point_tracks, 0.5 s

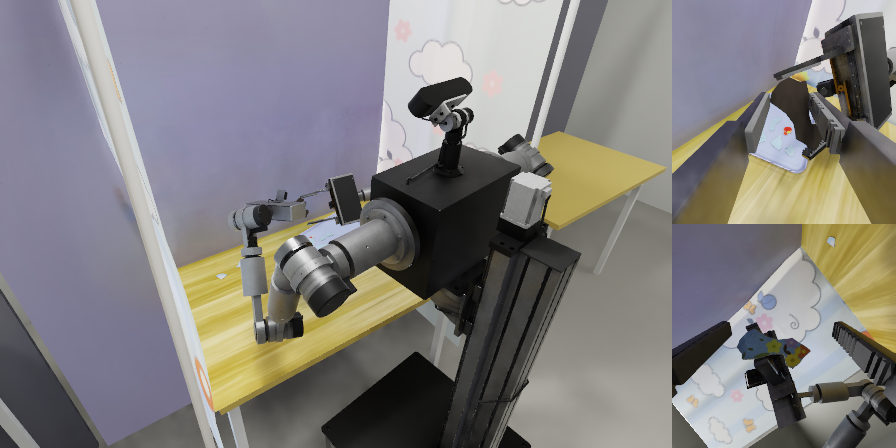R -93 -47 1323, -95 25 -17, 26 96 -5, 84. L -121 -65 1293, 42 -19 89, 91 7 -41, 32. Camera 940, 0 -83 -56
0: (342.4, 200.9, 1.343)
1: (303.5, 194.6, 1.326)
2: (311.7, 225.1, 1.320)
10: (277.8, 209.5, 1.187)
11: (305.3, 204.1, 1.283)
12: (291.3, 203.3, 1.304)

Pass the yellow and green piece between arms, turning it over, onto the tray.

0: (341.8, 199.6, 1.334)
1: (302.6, 192.5, 1.316)
2: (310.8, 223.6, 1.307)
10: (278.3, 209.8, 1.188)
11: (305.2, 204.5, 1.285)
12: (292.2, 203.8, 1.305)
